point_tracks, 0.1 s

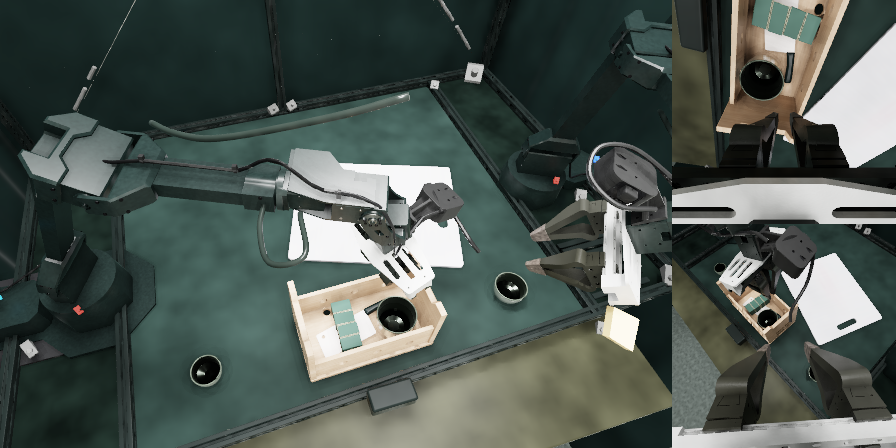R 254 31 516, -71 15 69, 39 -73 56, 43. L 84 71 633, 21 47 86, -52 -69 50, 14. Camera 705, 1 -59 -81
0: (662.0, 236.8, 0.433)
1: (538.2, 269.6, 0.498)
2: (543.9, 230.3, 0.534)
10: (382.3, 235.7, 0.530)
11: (385.0, 262.6, 0.641)
12: (397.9, 279.2, 0.624)

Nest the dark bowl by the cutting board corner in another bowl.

0: (651.4, 232.3, 0.448)
1: (536.2, 270.4, 0.517)
2: (540.5, 231.6, 0.552)
10: (363.3, 239.1, 0.526)
11: (367.5, 267.0, 0.637)
12: (379.8, 283.4, 0.621)
